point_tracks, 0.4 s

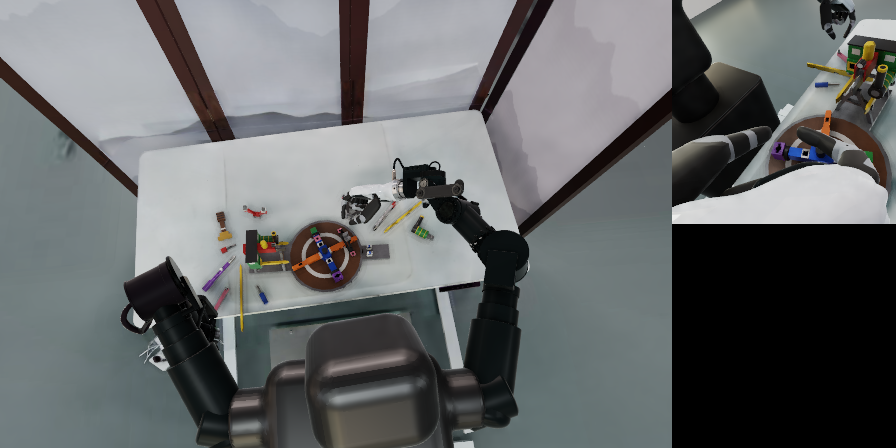R 29 -11 1091, -57 80 16, -66 -57 49, 19, tips -29 133 183, -35 169 191, -34 130 137, -57 133 135, -75 133 133. L -361 235 1181, 45 -2 89, -82 -41 40, 26, tips 48 128 182, 54 170 189, 48 129 136, 70 130 131, 89 132 128. Camera 1244, -2 -36 -93
0: (374.3, 182.1, 1.072)
1: (352.3, 224.1, 1.081)
2: (342.1, 215.6, 1.100)
3: (-0.029, 0.133, 0.183)
4: (-0.035, 0.169, 0.191)
5: (-0.034, 0.130, 0.137)
6: (-0.057, 0.133, 0.135)
7: (-0.075, 0.133, 0.133)
10: (174.4, 316.4, 1.073)
11: (202.5, 303.2, 1.190)
12: (213.8, 311.2, 1.172)
13: (0.048, 0.128, 0.182)
14: (0.054, 0.170, 0.189)
15: (0.048, 0.129, 0.136)
16: (0.070, 0.130, 0.131)
17: (0.089, 0.132, 0.128)

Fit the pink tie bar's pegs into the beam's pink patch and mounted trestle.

0: (374.3, 182.1, 1.072)
1: (352.7, 224.5, 1.080)
2: (341.7, 215.3, 1.101)
3: (-0.029, 0.133, 0.182)
4: (-0.035, 0.168, 0.191)
10: (177.0, 319.1, 1.095)
11: (204.7, 306.5, 1.211)
12: (215.1, 314.1, 1.193)
14: (0.054, 0.170, 0.190)
16: (0.069, 0.130, 0.131)
